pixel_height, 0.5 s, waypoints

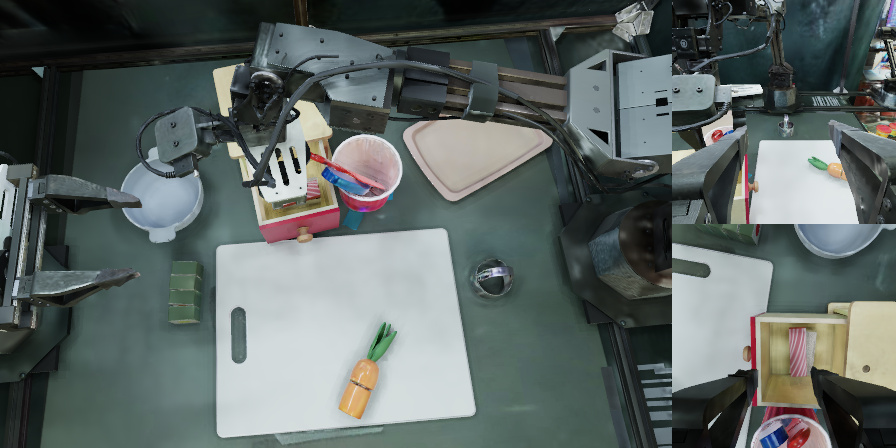R -74 544 230, -13 99 -5, -25 1 97, 39. L -194 421 116, 99 -3 10, 10 -7 -99, 63. Camera 715, 0 96 29, 100 0 0

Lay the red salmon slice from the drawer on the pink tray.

R269166170502501495499 L127237294
